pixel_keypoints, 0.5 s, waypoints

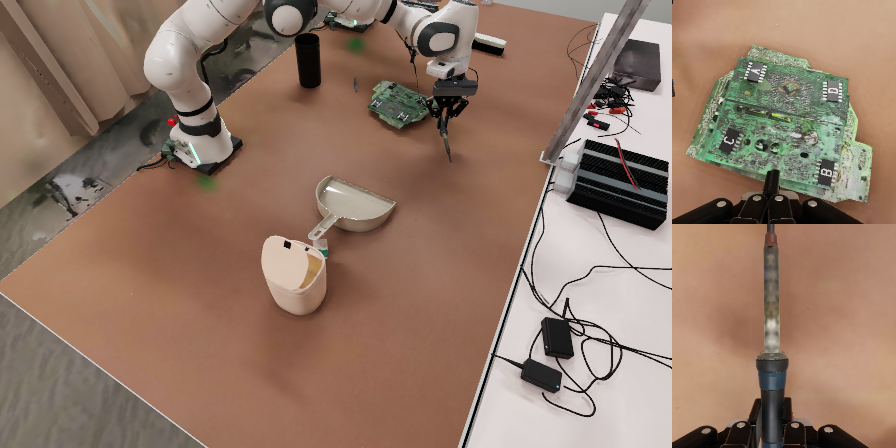R 343 -322 1227, 1 74 67, -100 -1 3, 19. L 267 -573 1315, -15 83 54, -89 -35 30, 0. Camera 859, -2 -61 -79

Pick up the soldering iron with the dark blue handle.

R595307470596358478592363470 L586197500574253500579255500
